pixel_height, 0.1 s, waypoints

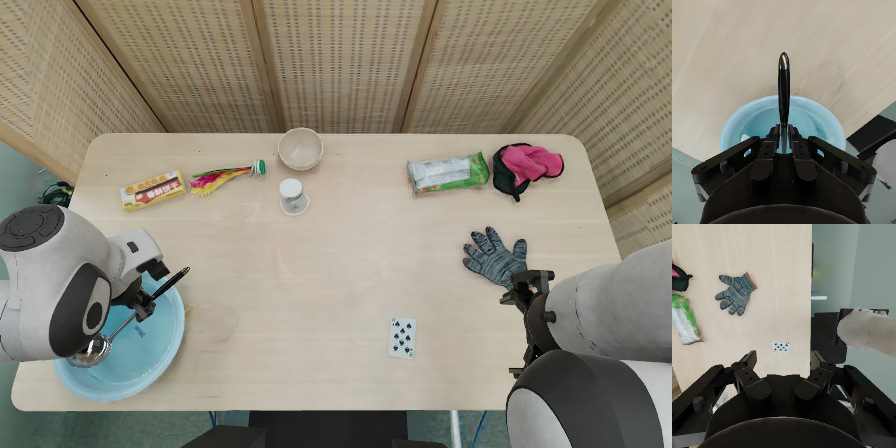R 251 491 27, 1 100 -3, -5 -3 -100, 85. L -376 684 101, -9 99 -11, 65 -3 -76, 14. Camera 797, 1 93 37, 100 -1 0

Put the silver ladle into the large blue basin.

L146304102508503494486
